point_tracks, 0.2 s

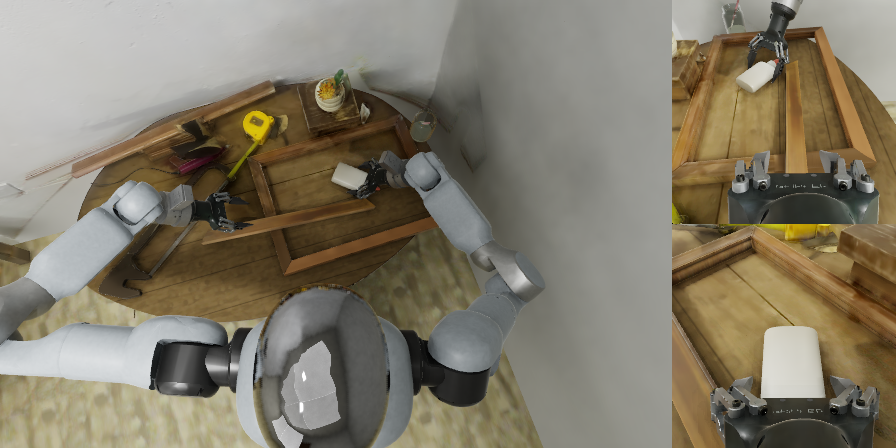R 55 -141 1312, -60 -2 80, 39 -88 27, 92. L -237 -28 1116, 67 4 74, 25 93 -27, 61. Camera 1224, 1 -29 -96
0: (378.8, 177.0, 1.216)
1: (346.4, 194.8, 1.297)
2: (359.7, 165.0, 1.327)
10: (208.8, 211.2, 1.027)
11: (251.5, 227.8, 1.105)
12: (245.7, 200.2, 1.127)

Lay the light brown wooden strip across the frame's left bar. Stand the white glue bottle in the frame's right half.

0: (378.8, 177.0, 1.216)
1: (346.2, 194.8, 1.297)
2: (359.6, 165.0, 1.327)
10: (209.3, 212.5, 1.030)
11: (251.8, 229.4, 1.107)
12: (246.1, 201.6, 1.130)
